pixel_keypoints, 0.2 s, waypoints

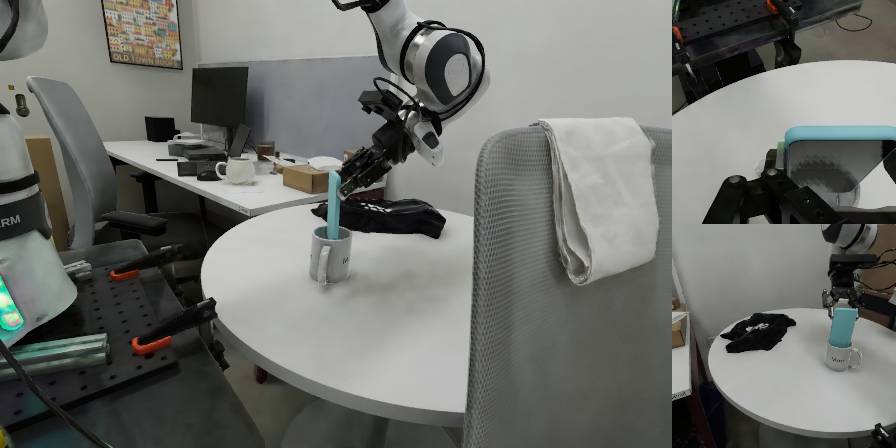R 1 -67 657, -77 63 6, -21 -34 91, 72. Camera 342, 6 -94 -34

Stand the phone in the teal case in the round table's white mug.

R550388502504452531499442475
